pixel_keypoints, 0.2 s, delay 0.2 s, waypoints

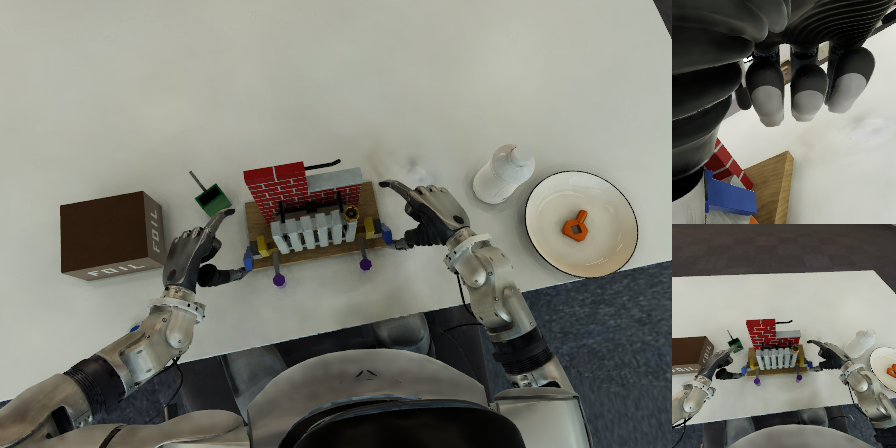R 86 -10 681, -68 14 72, 14 99 -6, 79, tips -16 -47 140, -16 -144 133, 3 -76 82, 19 -75 79, 34 -83 75. L -152 32 666, 58 -10 81, -22 -97 5, 79, tips -18 52 135, -18 147 127, 1 81 78, 15 83 79, 31 83 74. Camera 718, 0 -28 -96

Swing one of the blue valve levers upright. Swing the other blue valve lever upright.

R624444479549416479558517480t500500500i500500500 L326522478393456478408557478t500501500i500499500
